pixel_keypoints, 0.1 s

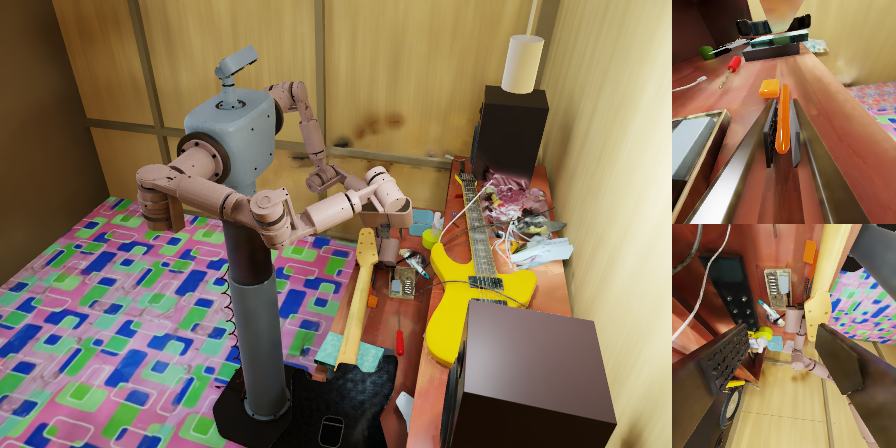R 161 26 1489, 20 43 88, -97 -3 24, 62. L 121 210 1731, -21 79 -58, -95 -4 30, 11. Camera 1170, 0 -83 -56

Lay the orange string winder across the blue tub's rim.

R549486500566514501542512499 L540547500532588499538589501
